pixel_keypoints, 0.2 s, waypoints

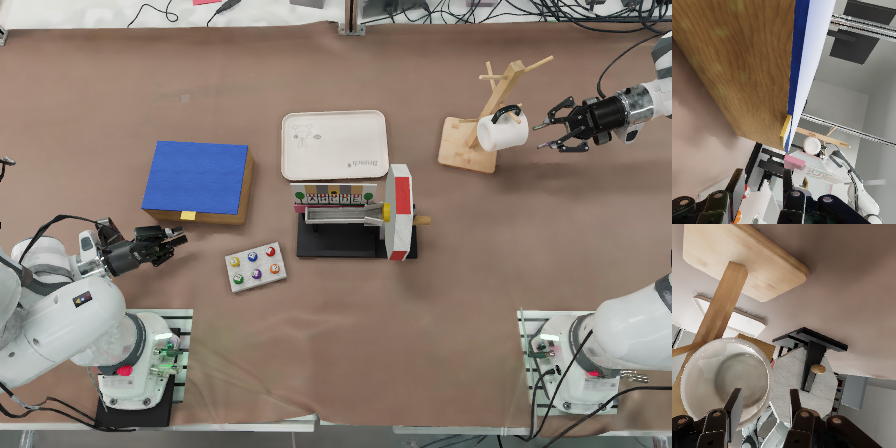R 505 -214 987, -92 28 28, 29 96 -1, 40. L -393 29 1009, 88 -36 31, 1 -63 -77, 32. Camera 1046, -1 -32 -95

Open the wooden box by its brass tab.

R756345500699355500707386500 L297536503342498500349520506
